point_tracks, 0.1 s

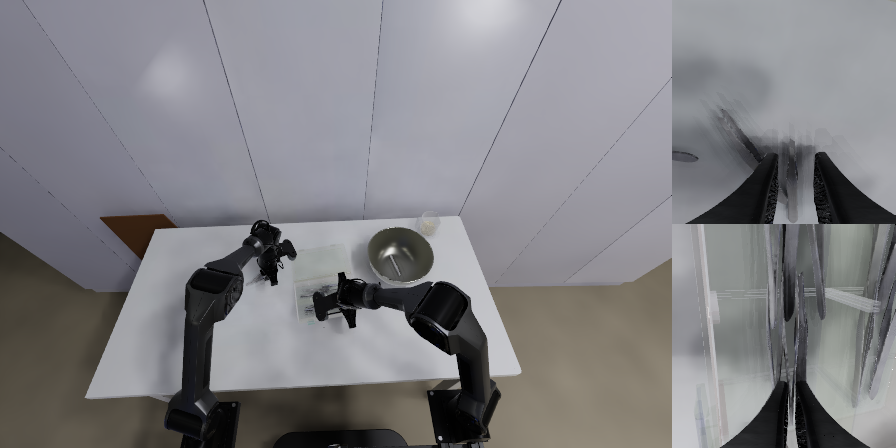R 27 245 939, -4 33 94, -20 -93 32, 4. L -233 170 1007, -21 64 73, 40 74 -54, 19. Camera 913, -1 -62 -78
0: (347.5, 298.0, 0.826)
1: (345.5, 305.7, 0.936)
2: (343.9, 298.0, 0.943)
10: (268.6, 254.0, 0.919)
11: (268.6, 279.0, 0.997)
12: (265.5, 269.5, 1.017)

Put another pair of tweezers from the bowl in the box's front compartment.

0: (347.8, 296.5, 0.828)
1: (345.5, 303.5, 0.938)
2: (344.3, 297.1, 0.945)
10: (268.5, 256.4, 0.925)
11: (268.8, 280.8, 1.004)
12: (265.6, 271.3, 1.024)
